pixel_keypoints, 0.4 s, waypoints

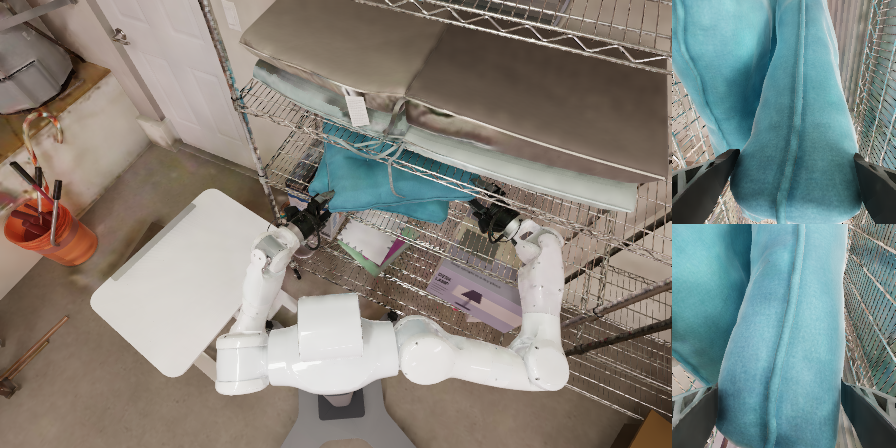R 423 -107 1062, -56 -66 49, -10 -54 -84, 77. L -8 -68 1059, 67 -60 44, 5 -55 -83, 82. Camera 1230, -2 -49 -87

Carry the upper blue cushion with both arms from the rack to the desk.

R665487504632460490636441521 L470503500498450496497484503
